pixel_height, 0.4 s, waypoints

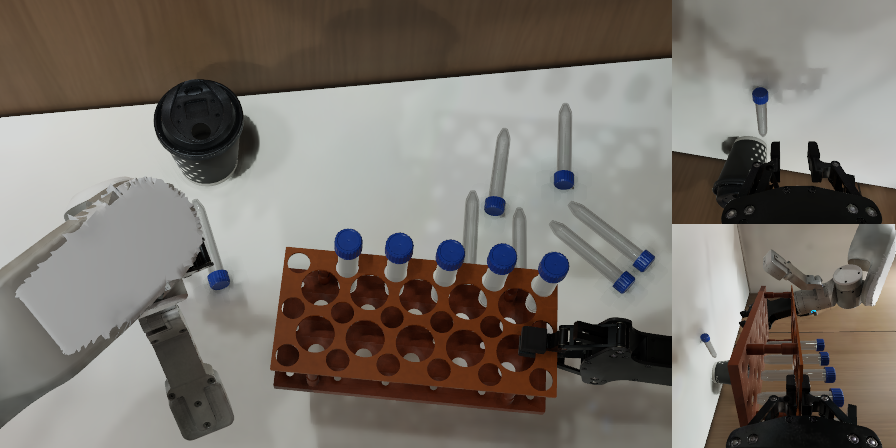R 153 747 245, -99 0 14, 0 -100 -1, 4. L -154 858 347, -6 94 32, -93 6 -36, 25. Camera 970, 0 91 42, 100 0 0

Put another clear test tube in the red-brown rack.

R535343222500500500496 L209250047505505510501
